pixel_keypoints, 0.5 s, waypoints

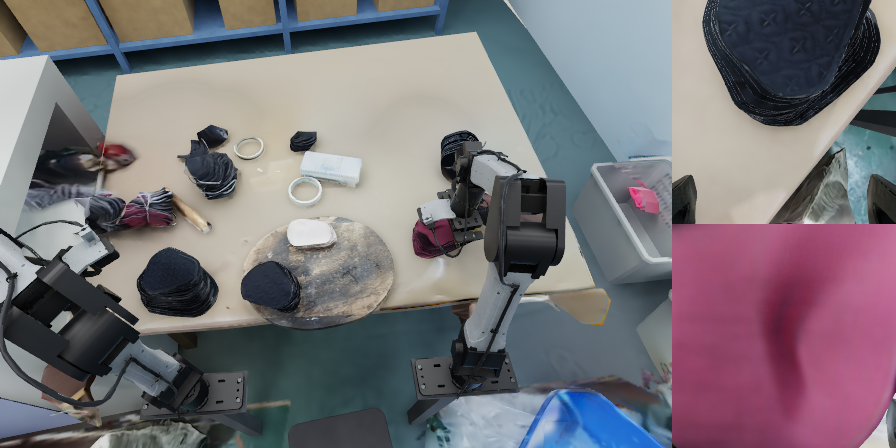R 297 8 982, 2 51 86, -18 -84 51, 97. L -463 121 776, 30 26 92, 69 61 -40, 84. Camera 861, -2 -54 -84

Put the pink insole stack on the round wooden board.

R626473509622546501606485509 L211577499281615501258566498
